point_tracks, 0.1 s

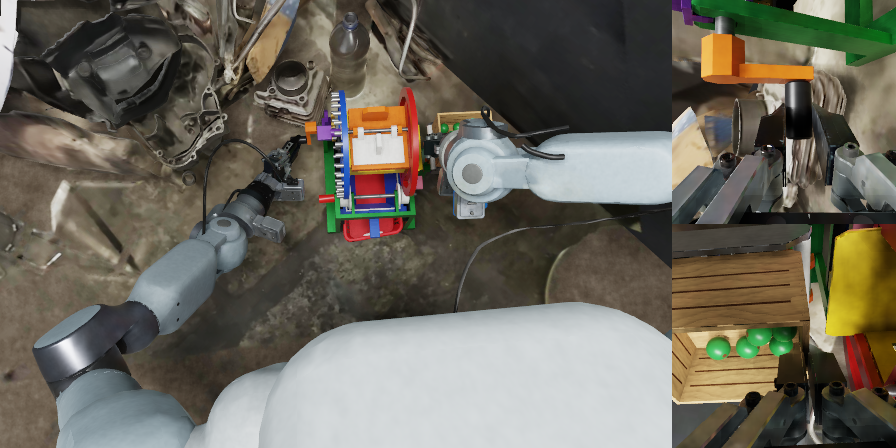R 191 -161 1001, -3 -30 95, -100 5 -1, 3. L -83 -179 1167, 45 -75 49, 4 57 82, 16. Camera 1194, 0 -22 -98
0: (454.2, 147.5, 0.886)
1: (445.3, 136.6, 1.001)
2: (432.7, 137.2, 1.001)
10: (269.4, 180.5, 1.108)
11: (298.5, 147.0, 1.182)
12: (296.9, 135.4, 1.152)

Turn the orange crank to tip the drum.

0: (453.8, 148.2, 0.890)
1: (444.2, 137.3, 1.005)
2: (433.4, 137.8, 1.005)
10: (269.2, 180.5, 1.108)
11: (298.1, 144.4, 1.175)
12: (297.2, 138.0, 1.158)
